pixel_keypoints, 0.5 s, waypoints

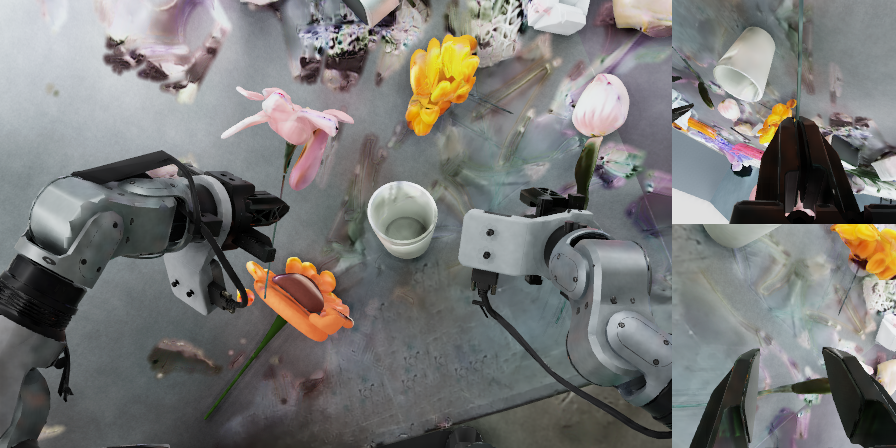R 184 -5 763, -14 -26 95, 12 -96 -25, 41. L -55 -16 741, 57 -6 82, -77 -39 51, 0. Camera 854, -6 -23 -97

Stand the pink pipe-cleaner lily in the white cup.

R787542503702526494740462510 L461406466575366416583386420
